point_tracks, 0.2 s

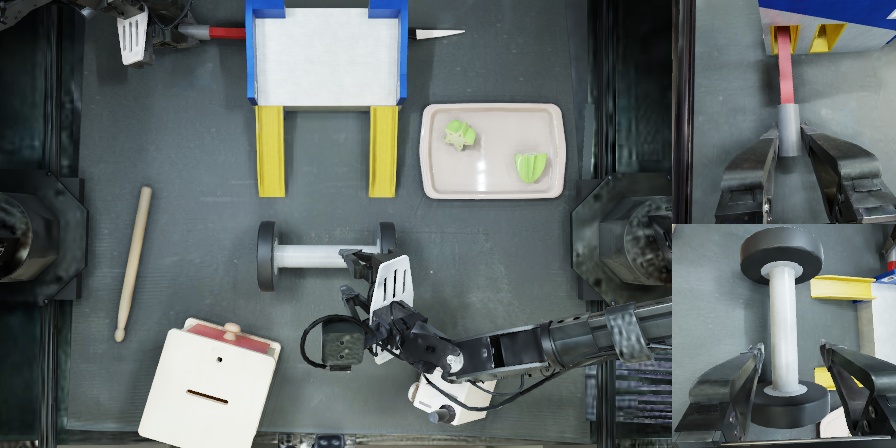R 14 66 748, -58 -38 72, 1 -89 -46, 50. L -222 -293 835, 60 3 80, 1 100 -4, 19. Camera 854, 1 -3 -100
0: (405.3, 315.9, 0.662)
1: (345.8, 293.3, 0.764)
2: (346.7, 250.4, 0.732)
10: (119.4, 5.5, 0.739)
11: (191.3, 45.2, 0.834)
12: (191.3, 20.1, 0.836)

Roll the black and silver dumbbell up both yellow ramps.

0: (405.2, 315.9, 0.662)
1: (345.8, 293.6, 0.764)
2: (346.6, 250.2, 0.732)
10: (127.8, 6.6, 0.743)
11: (198.2, 40.4, 0.838)
12: (198.3, 27.7, 0.839)
